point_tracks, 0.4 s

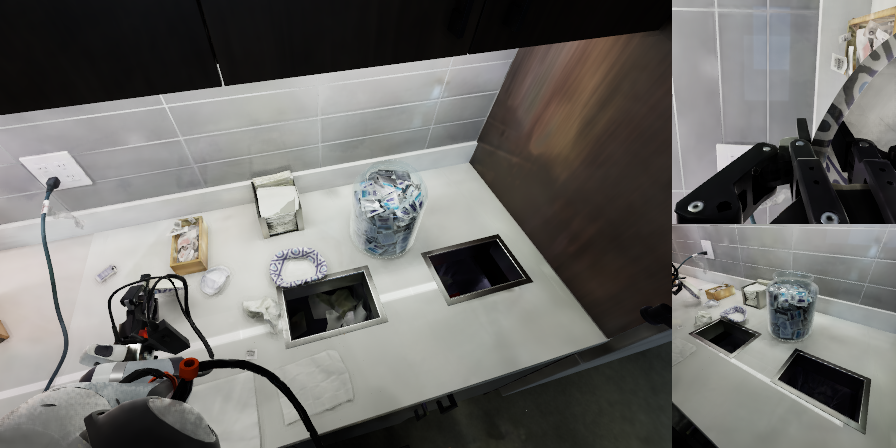R -475 144 784, -17 -78 60, 0 61 80, 22. Camera 855, 0 -61 -79
0: (137.4, 328.2, 0.712)
1: (143.4, 277.3, 0.767)
2: (151.5, 285.1, 0.801)

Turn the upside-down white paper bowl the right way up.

0: (136.2, 358.2, 0.663)
1: (137.7, 302.8, 0.718)
2: (146.7, 310.2, 0.752)
